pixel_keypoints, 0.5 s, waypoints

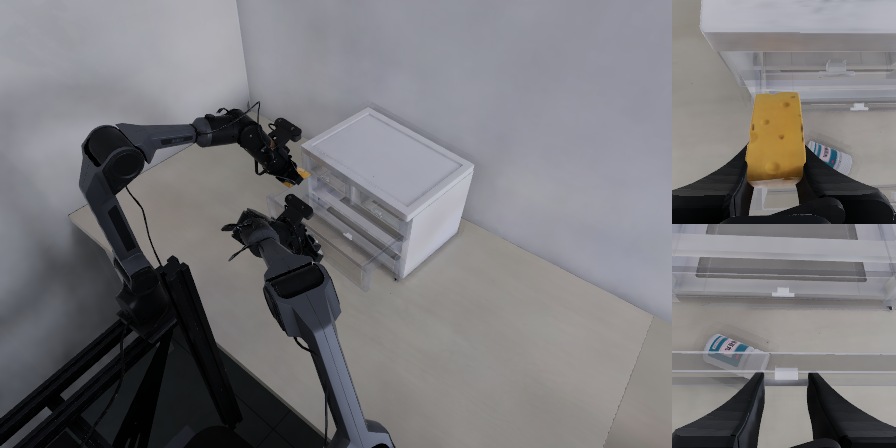R -60 48 1122, 49 19 85, 69 51 -51, 28. L -111 -117 1155, 36 35 87, 68 54 -50, 24. Camera 951, 0 -69 -72

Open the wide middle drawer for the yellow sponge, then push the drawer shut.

R441521495466529492476540499 L437400500464443500455431497
